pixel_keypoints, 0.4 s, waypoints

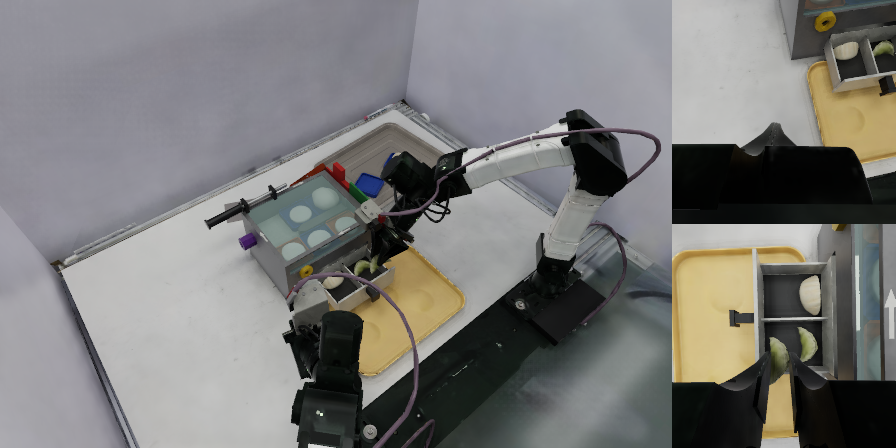R 91 72 976, -62 75 23, -57 -63 53, 19. L -55 208 794, -37 -27 89, 90 -33 28, 0. Camera 903, 0 -65 -76

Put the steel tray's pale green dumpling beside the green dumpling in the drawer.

R571491501539559507530543503 L494731500475669500464676500
